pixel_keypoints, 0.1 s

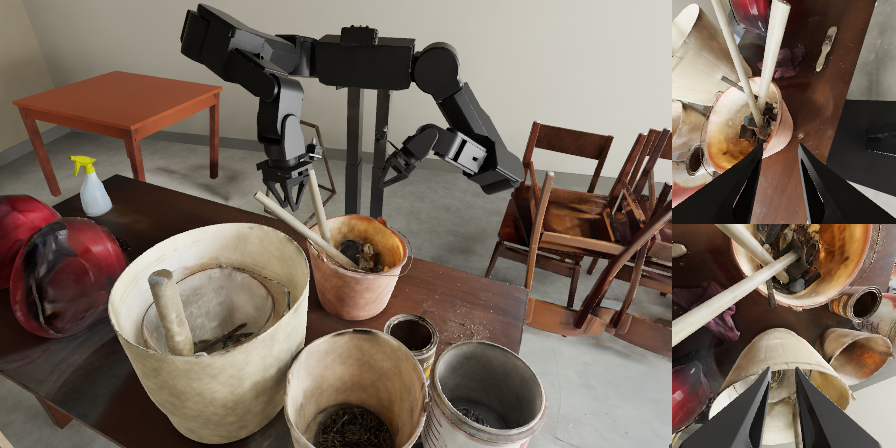R -96 -41 878, 8 89 46, 77 24 -59, 28. L 122 -107 1116, -68 72 16, 4 -19 98, 40. Camera 798, 0 -83 -56

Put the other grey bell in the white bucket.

R478390536476462541491468552 L578390500545438503546441496
